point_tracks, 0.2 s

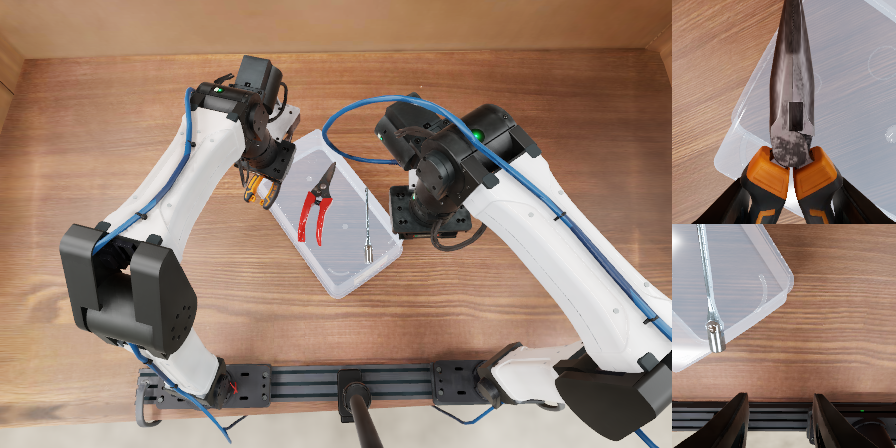R 123 6 588, 0 31 95, 100 -3 1, 33. L -117 -104 716, 7 14 99, 92 37 -12, 43. Camera 788, 0 -31 -95
0: (436.0, 198.5, 0.474)
1: (399.5, 228.6, 0.588)
2: (434.1, 227.6, 0.588)
10: (255.5, 145.6, 0.598)
11: (288.6, 173.8, 0.713)
12: (257.8, 161.9, 0.720)

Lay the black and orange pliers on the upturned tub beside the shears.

0: (435.9, 198.7, 0.474)
1: (399.3, 228.6, 0.588)
2: (434.3, 227.6, 0.588)
10: (259.2, 149.9, 0.618)
11: (279.6, 174.9, 0.735)
12: (270.1, 171.3, 0.737)
